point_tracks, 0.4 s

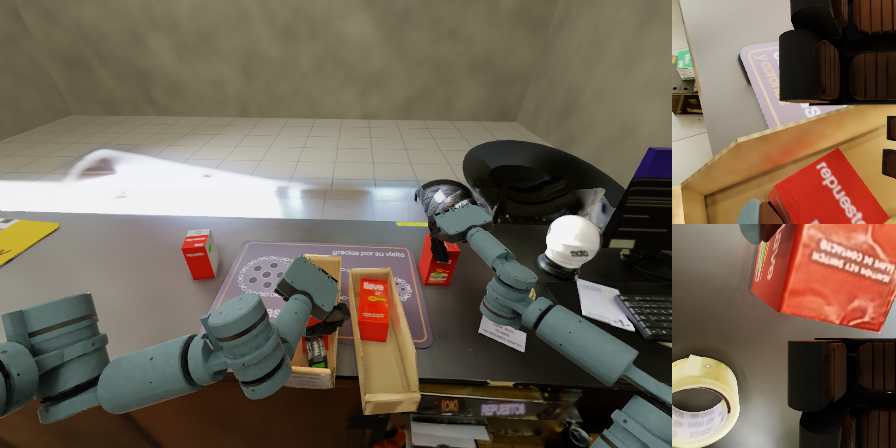R 301 65 803, 20 82 54, -30 57 -76, 96, tips -75 -58 118, -101 -165 116, -79 -181 111, -14 -82 62, 5 -92 53. L -66 195 636, -49 77 42, -11 -53 84, 92, tips -76 64 115, -95 166 113, -72 181 110, -12 83 61, 8 92 53. Base. Camera 646, 0 -81 -59
0: (445.3, 210.8, 0.739)
1: (445.4, 235.0, 0.847)
2: (444.7, 261.6, 0.759)
3: (-0.075, -0.058, 0.118)
4: (-0.101, -0.165, 0.116)
5: (-0.079, -0.181, 0.111)
6: (-0.014, -0.082, 0.062)
7: (0.005, -0.092, 0.053)
10: (332.1, 275.3, 0.586)
11: (305.3, 294.4, 0.683)
12: (306.2, 334.9, 0.589)
13: (-0.076, 0.064, 0.115)
14: (-0.095, 0.166, 0.113)
15: (-0.072, 0.181, 0.110)
16: (-0.012, 0.083, 0.061)
17: (0.008, 0.092, 0.053)
base: (0.000, 0.000, 0.000)

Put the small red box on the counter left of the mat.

0: (449.8, 194.0, 0.709)
1: (449.4, 220.8, 0.819)
2: (449.2, 247.9, 0.727)
6: (-0.014, -0.081, 0.062)
10: (332.4, 282.0, 0.609)
11: (306.1, 300.0, 0.706)
12: (307.0, 339.4, 0.611)
13: (-0.077, 0.063, 0.115)
16: (-0.012, 0.082, 0.061)
17: (0.008, 0.092, 0.054)
